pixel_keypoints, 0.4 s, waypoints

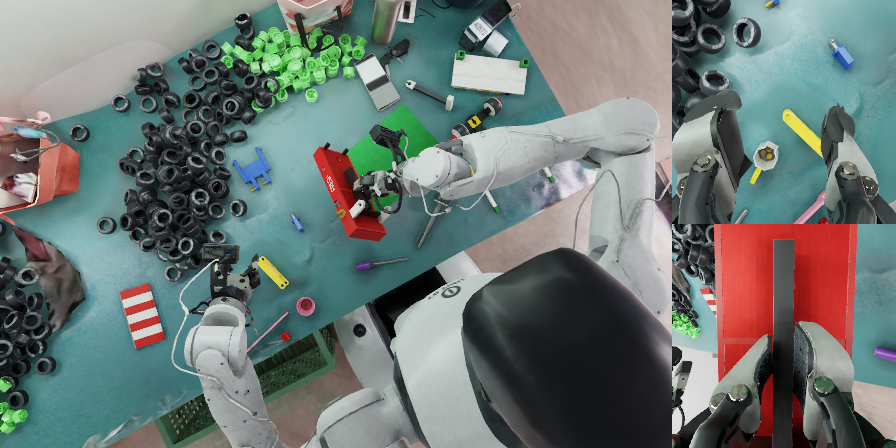R 54 -88 1035, -64 4 77, 76 13 63, 13. L -217 81 1004, 2 -61 79, 100 3 0, 49. Camera 1265, 0 -4 -100

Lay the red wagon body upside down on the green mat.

R551452495513450504520449495 L396610500424553500391552500
